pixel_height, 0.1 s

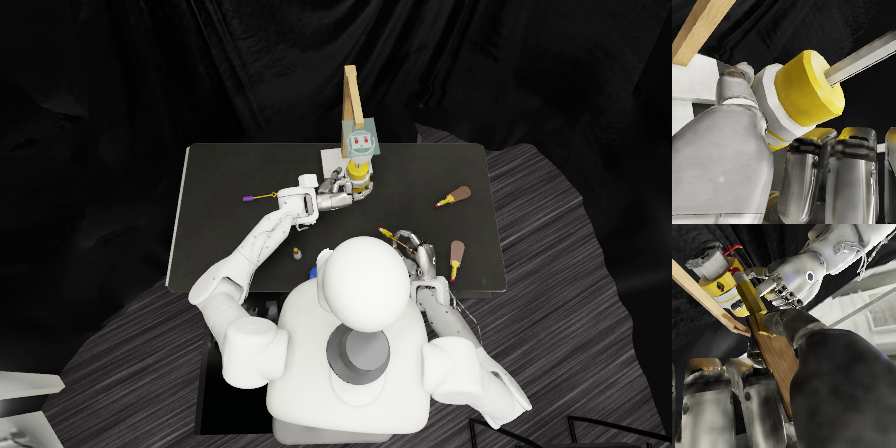R 186 1057 346, -82 1 57, -52 38 -77, 6, tips -36 -94 194, -34 -105 195, -17 -80 100, 3 -81 93, 21 -87 83. L 64 988 528, 45 1 89, 89 -1 -45, 91, tips -49 53 200, -50 161 198, -13 80 100, 8 81 93, 26 87 83. Camera 1275, 1 94 35, 100 -1 0

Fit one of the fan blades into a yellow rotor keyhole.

R394238218500500500494t500500500i500500500 L355173285500500500502t500500500i500499500r500500500
